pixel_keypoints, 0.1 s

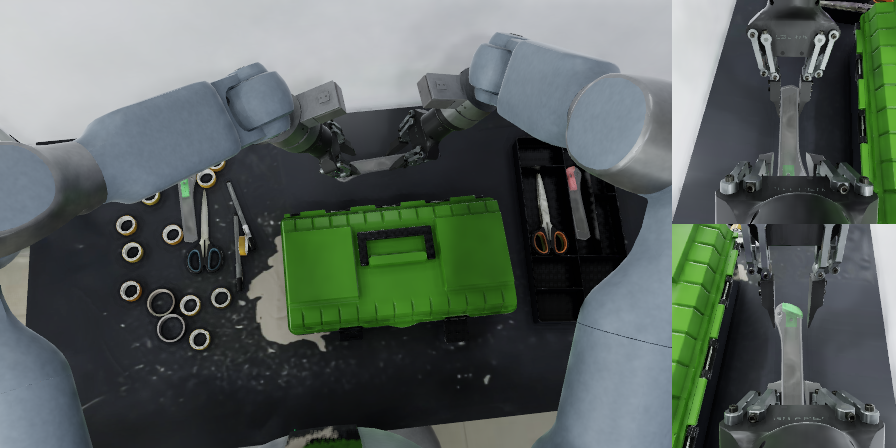R 100 -114 1030, -46 35 82, -19 -94 30, 24. L 33 -108 1002, 46 17 87, 20 94 -29, 37. Camera 1014, 0 -30 -95

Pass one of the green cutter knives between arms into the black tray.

R594361500556415503554400497 L485378495521433495514386497
